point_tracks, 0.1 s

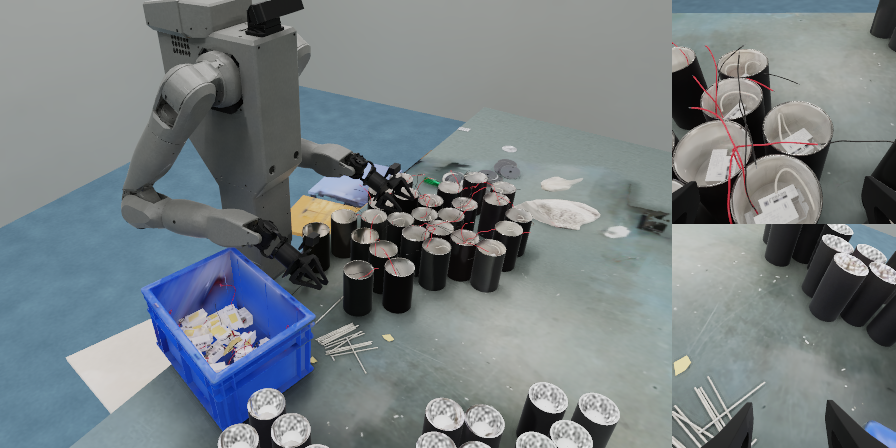R -41 161 1449, 77 62 -16, -39 26 -88, 40. L 230 -69 1782, 77 61 -22, -57 47 -68, 90. Camera 1212, 0 -83 -56
0: (287.6, 255.5, 1.467)
1: (325.5, 279.4, 1.475)
2: (316.4, 287.3, 1.422)
10: (376.9, 182.2, 1.808)
11: (397.0, 210.7, 1.745)
12: (412.7, 196.2, 1.819)

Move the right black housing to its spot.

0: (289.2, 253.3, 1.468)
1: (326.2, 276.8, 1.490)
2: (320.7, 284.0, 1.437)
10: (376.9, 182.2, 1.808)
11: (397.1, 210.7, 1.745)
12: (412.7, 196.2, 1.819)
